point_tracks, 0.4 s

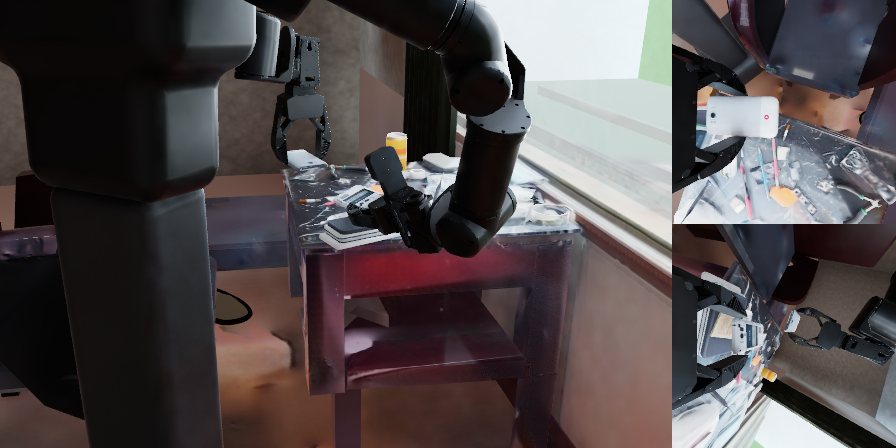R 62 -47 1301, -35 -18 92, 84 -49 22, 67. L -71 -129 1418, 1 94 35, 90 -16 41, 71. Camera 484, 0 -94 -34
0: (395.5, 210.0, 1.191)
1: (349.6, 210.6, 1.292)
2: (387.3, 188.8, 1.311)
10: (300.3, 104.5, 1.377)
11: (321.8, 159.3, 1.437)
12: (281.5, 164.7, 1.400)

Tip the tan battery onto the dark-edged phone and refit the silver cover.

0: (376.2, 189.5, 1.237)
1: (329.7, 198.2, 1.328)
2: (360.4, 184.2, 1.359)
10: (300.4, 104.4, 1.377)
11: (319.1, 159.6, 1.435)
12: (284.3, 164.2, 1.402)
